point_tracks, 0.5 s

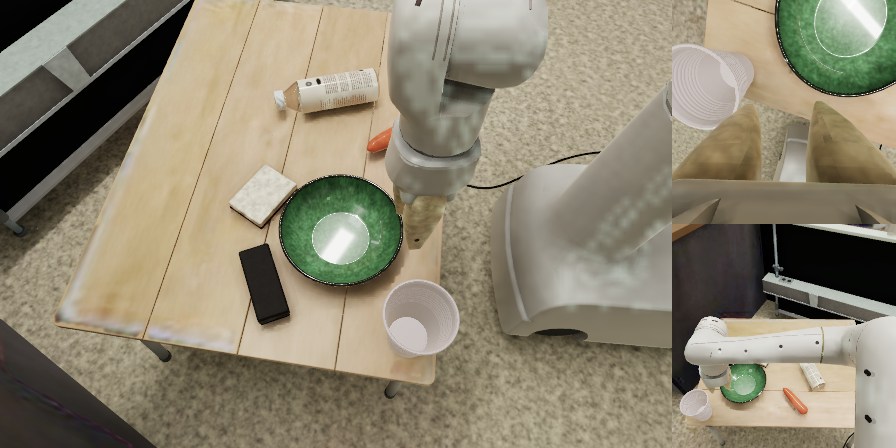R 102 2 589, -1 57 82, -14 -81 57, 47. Camera 698, 0 -45 -89
0: (429.6, 163.3, 0.491)
1: (419.3, 246.8, 0.570)
2: (407.0, 205.6, 0.608)

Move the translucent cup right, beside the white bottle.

0: (437.4, 222.0, 0.471)
1: (428.6, 299.9, 0.550)
2: (414.7, 254.6, 0.588)
